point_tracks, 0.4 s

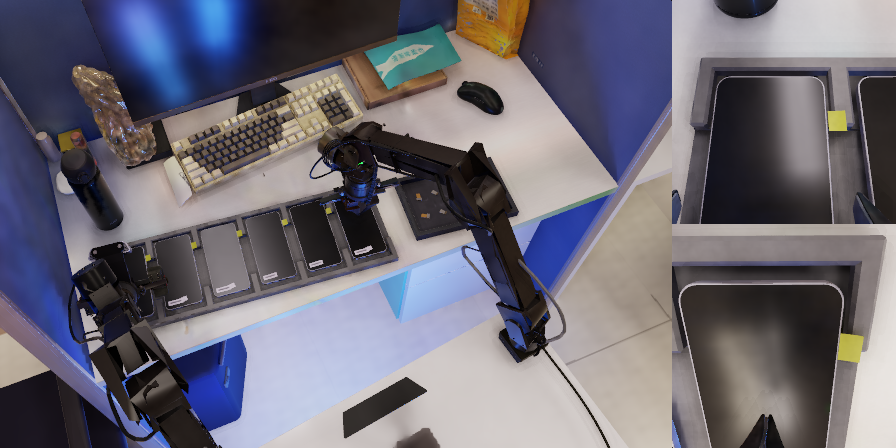R 47 -28 1380, -1 49 87, 96 -24 15, 0. L -421 115 1294, -21 -23 95, 96 -25 15, 86. Camera 1209, -1 -52 -86
0: (360.1, 180.1, 1.275)
1: (353.5, 212.2, 1.378)
2: (362.4, 210.0, 1.381)
10: (120.3, 301.5, 1.180)
11: (153.3, 274.1, 1.302)
12: (100.6, 287.8, 1.287)

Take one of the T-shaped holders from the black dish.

0: (380.6, 169.7, 1.246)
1: (370.3, 206.2, 1.345)
2: (384.0, 198.5, 1.355)
10: (120.3, 301.5, 1.180)
11: (153.4, 274.1, 1.302)
12: (100.5, 287.9, 1.287)
